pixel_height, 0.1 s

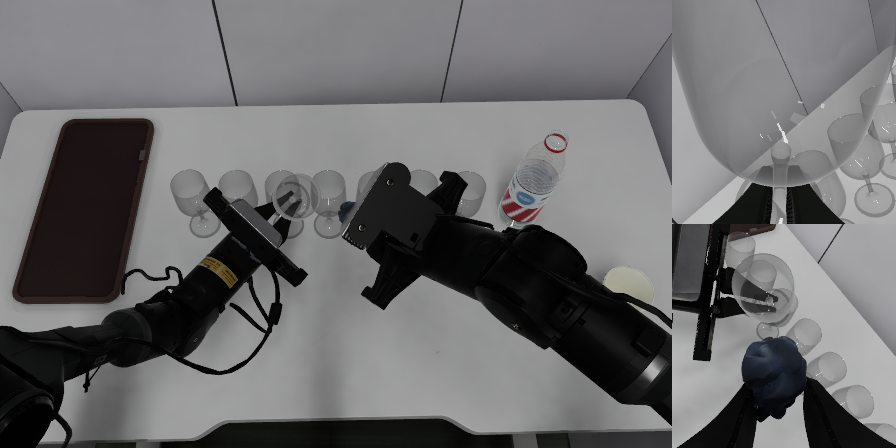R 39 535 285, -45 68 58, 57 -27 77, 24. L -66 667 386, 56 15 82, 71 42 -56, 7. Camera 866, 0 88 47, 100 0 0

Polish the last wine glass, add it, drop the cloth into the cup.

R398241326495500495476 L231195198486482492493
